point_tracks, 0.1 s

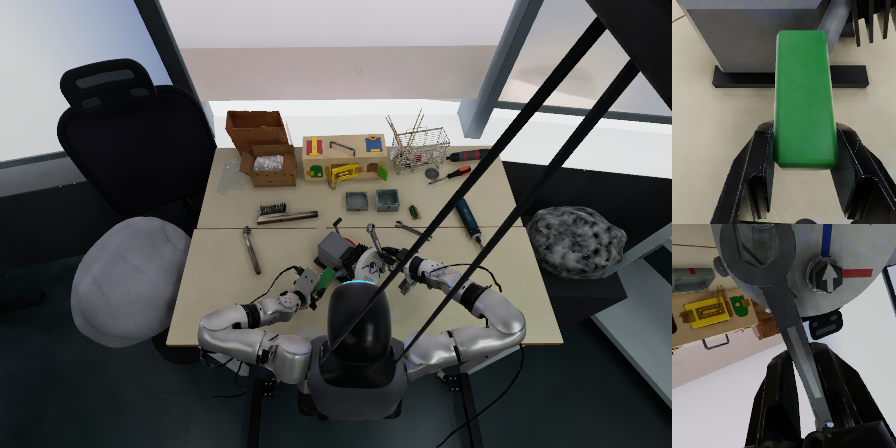R 128 77 965, -70 -26 67, -65 63 -43, 14. L -49 186 1043, 51 -18 84, 77 54 -35, 30. Camera 1061, -1 -53 -85
0: (419.8, 267.2, 0.885)
1: (386.1, 248.1, 0.972)
2: (378.8, 256.3, 0.958)
10: (295.0, 301.3, 0.942)
11: (325.8, 291.6, 1.035)
12: (313.1, 281.5, 1.052)

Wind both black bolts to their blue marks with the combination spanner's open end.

0: (419.5, 267.5, 0.886)
1: (384.5, 250.0, 0.970)
2: (380.2, 254.8, 0.962)
10: (294.9, 301.3, 0.942)
11: (321.9, 288.5, 1.040)
12: (316.9, 284.5, 1.047)
